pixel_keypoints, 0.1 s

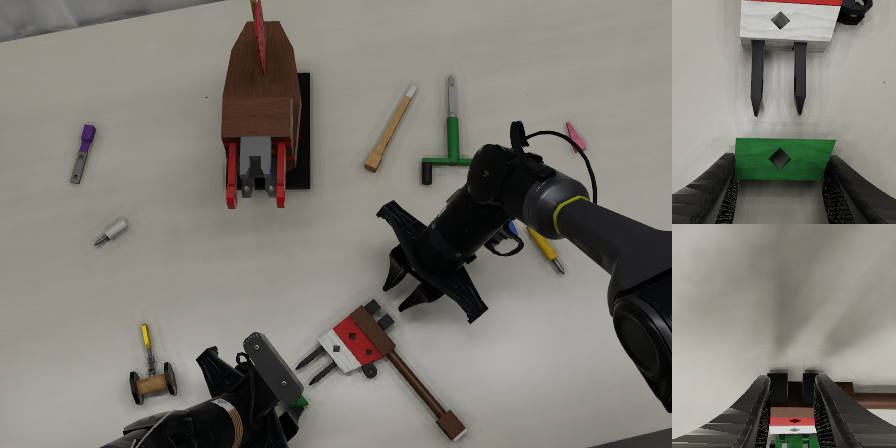R 79 81 891, -42 57 71, 62 75 -24, 23. L -65 202 868, 39 -1 92, 62 74 -26, 46. Camera 904, 0 -33 -94

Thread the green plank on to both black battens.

R617518503555586500576623500 L389799501457789503429732500
